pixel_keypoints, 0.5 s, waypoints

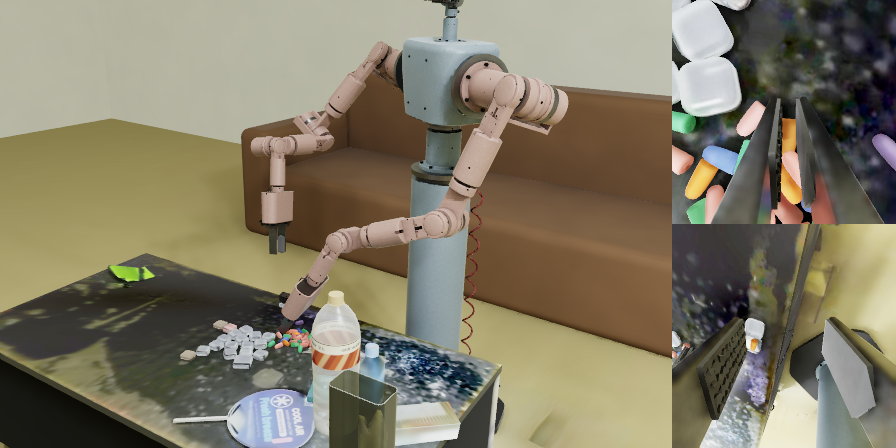R -185 80 2101, -1 100 9, 37 -8 93, 49. L -146 295 1885, -46 75 47, 38 -32 87, 7. Camera 943, 0 -94 -34

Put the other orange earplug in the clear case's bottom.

R442481500436539498448536502 L466587507450629505447633509
